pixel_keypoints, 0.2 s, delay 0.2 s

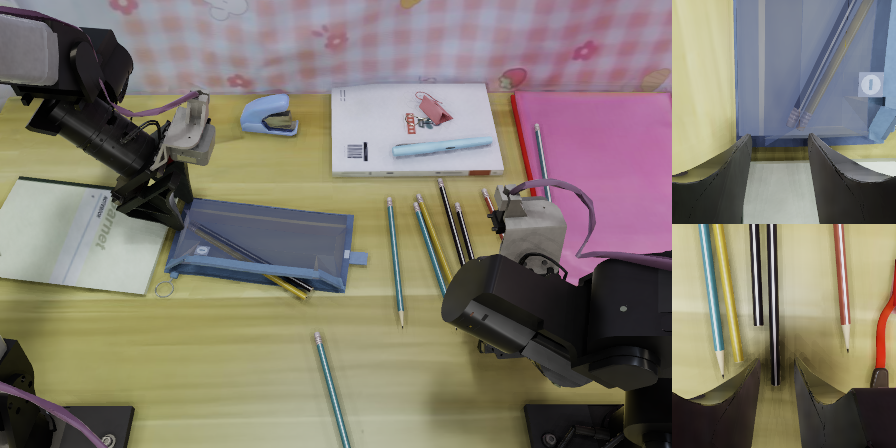R 180 105 627, -5 -17 98, 100 -6 4, 25. L -198 -20 708, 64 51 57, -11 80 -59, 42. Camera 590, 0 -58 -82

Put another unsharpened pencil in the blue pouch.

R700701501648638501665636500 L266423513336534510348484511
